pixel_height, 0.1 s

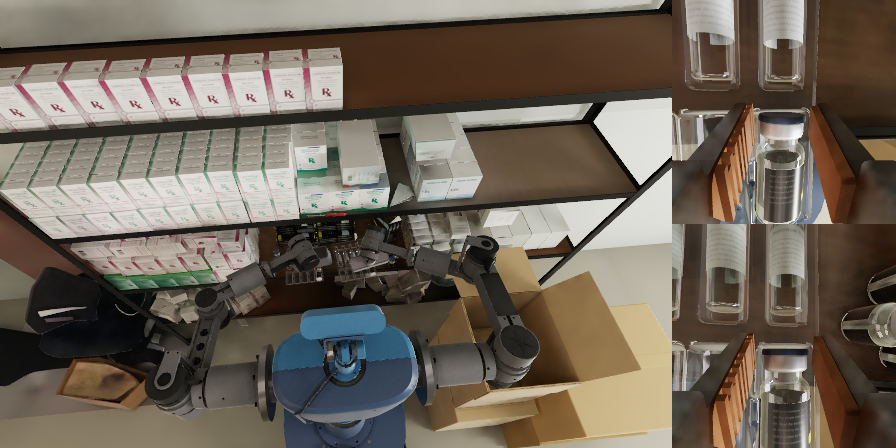R 113 1231 647, 9 92 39, 96 -18 22, 25. L -88 1230 630, 15 97 20, 97 -18 14, 23. Camera 1278, -1 83 56, 100 1 0

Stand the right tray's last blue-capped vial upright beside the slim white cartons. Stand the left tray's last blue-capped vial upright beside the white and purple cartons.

R369263045498500500498 L317267045499500500499
